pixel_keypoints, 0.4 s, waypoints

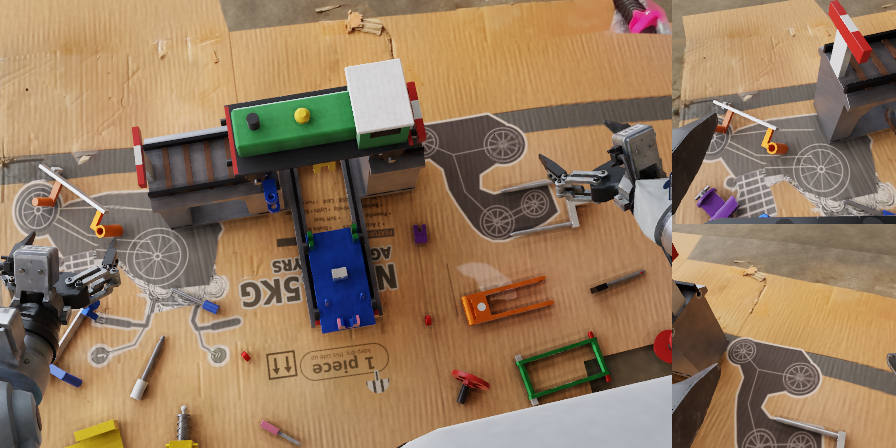R 314 -114 1040, -39 -54 75, 88 -45 14, 101. L -331 14 991, 4 -64 77, 100 6 0, 101. Camera 1206, 0 -27 -96

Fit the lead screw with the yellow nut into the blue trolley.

R792444502693408501769348502 L223653503287559508218553508
